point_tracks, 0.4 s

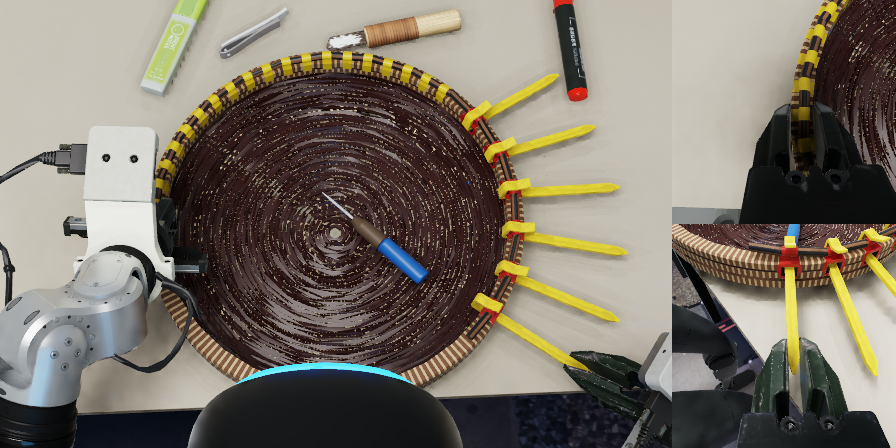R 197 115 839, -77 -32 55, 55 -78 31, 7. L -154 -14 883, 3 -44 90, 100 2 -2, 14. Camera 864, -1 -36 -93
0: (725.8, 430.9, 0.772)
1: (572.5, 380.6, 0.834)
2: (588.4, 353.0, 0.843)
10: (125.1, 276.3, 0.776)
11: (175.2, 207.6, 0.883)
12: (135.0, 206.7, 0.884)

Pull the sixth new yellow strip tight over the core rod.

0: (736.5, 435.5, 0.770)
1: (584.3, 380.6, 0.833)
2: (596.1, 360.2, 0.840)
10: (125.8, 276.5, 0.776)
11: (168.0, 207.7, 0.883)
12: (144.6, 207.1, 0.884)
